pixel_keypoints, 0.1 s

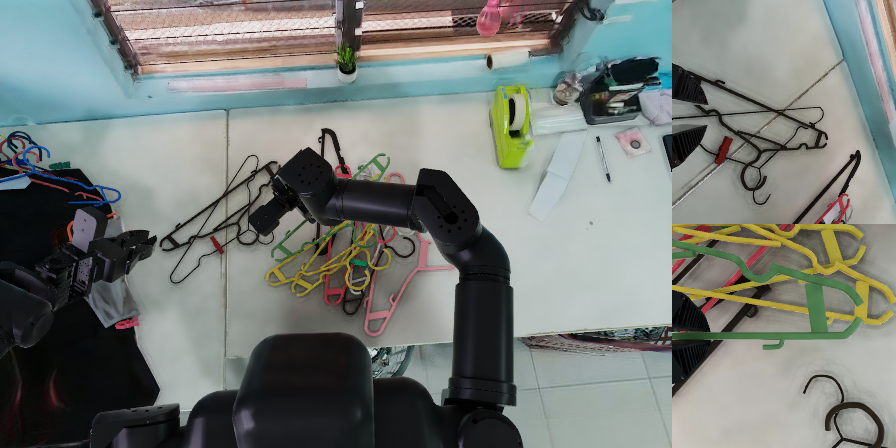R -59 -21 1173, 10 32 94, -68 -67 30, 6. L -408 34 1065, 37 -29 88, 86 47 -21, 17. Camera 1162, -1 -39 -92

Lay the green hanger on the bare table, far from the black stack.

R484460497493491499489483497 L270553500321531499305517501
